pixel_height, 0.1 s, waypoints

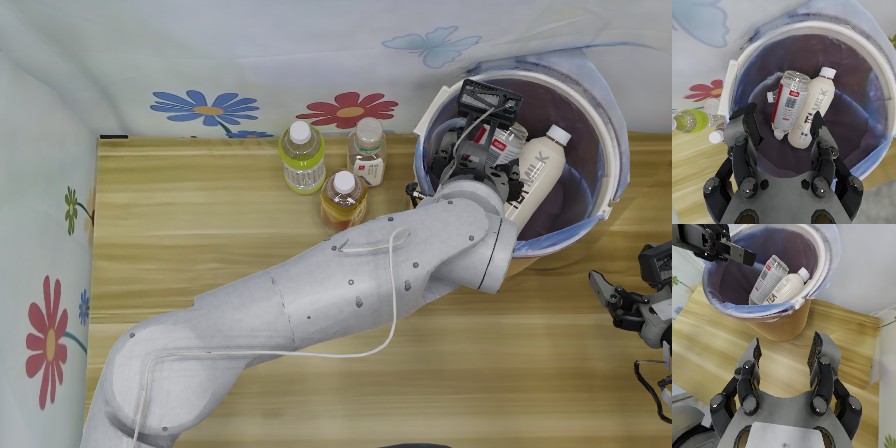R 346 1003 196, -39 53 75, 91 13 38, 69. L 185 1001 336, 24 74 63, 95 -4 -31, 68. Camera 1283, 0 97 24, 100 0 0

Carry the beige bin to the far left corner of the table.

R630237304491504493499 L475159292500489499499
